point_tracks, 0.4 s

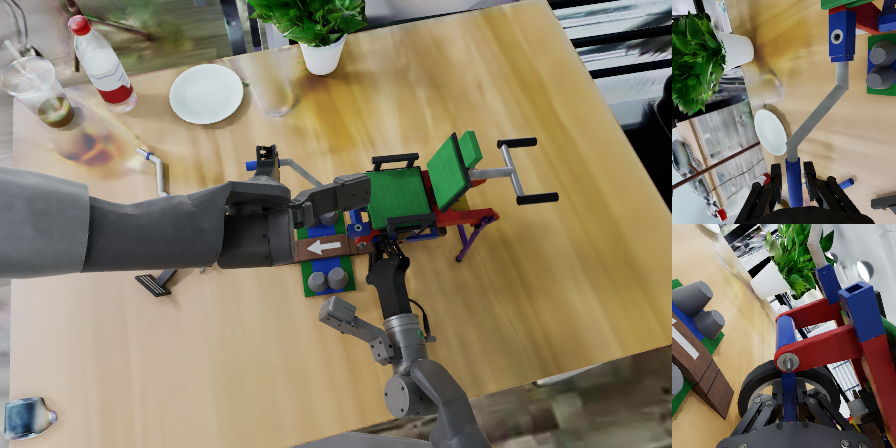R 73 25 876, -17 -89 42, 49 -45 -75, 11. L -93 -88 776, -3 -39 92, 4 92 39, 22. Camera 878, 0 -43 -90
0: (395.7, 307.5, 0.826)
1: (374.7, 242.7, 0.888)
2: (385.0, 234.7, 0.865)
10: (265.3, 192.2, 0.665)
11: (274.3, 178.3, 0.784)
12: (271.7, 151.0, 0.767)

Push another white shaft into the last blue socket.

0: (395.8, 307.5, 0.826)
1: (376.5, 241.3, 0.884)
2: (383.1, 236.2, 0.869)
10: (262.4, 201.8, 0.637)
11: (272.1, 186.2, 0.755)
12: (269.3, 157.9, 0.739)
